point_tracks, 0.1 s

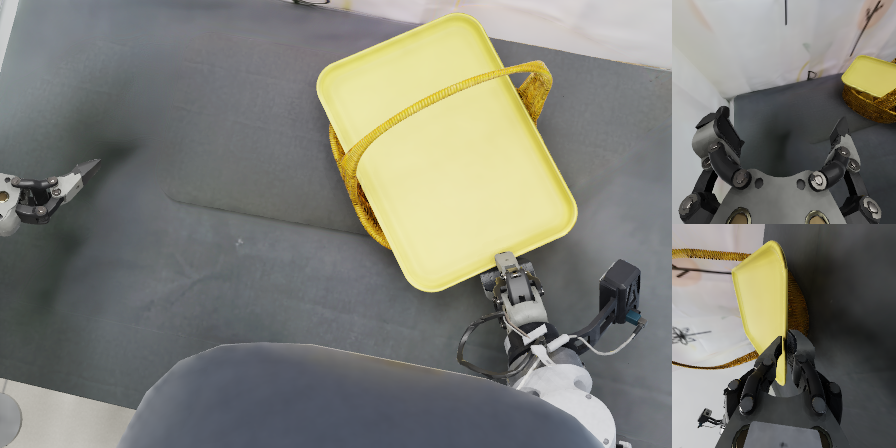R 193 42 933, -11 -70 70, 24 67 70, 6. L -299 -97 832, 44 -79 42, 89 45 -7, 121. Camera 1034, 0 -17 -99
0: (533.2, 344.7, 0.849)
1: (503.2, 253.1, 0.924)
2: (505.3, 267.5, 0.943)
10: (-29.4, 222.8, 0.781)
11: (103.7, 160.1, 0.827)
12: (-15.0, 99.5, 0.837)

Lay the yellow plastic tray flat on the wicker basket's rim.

0: (530.6, 341.8, 0.853)
1: (501.3, 252.3, 0.930)
2: (503.0, 263.3, 0.944)
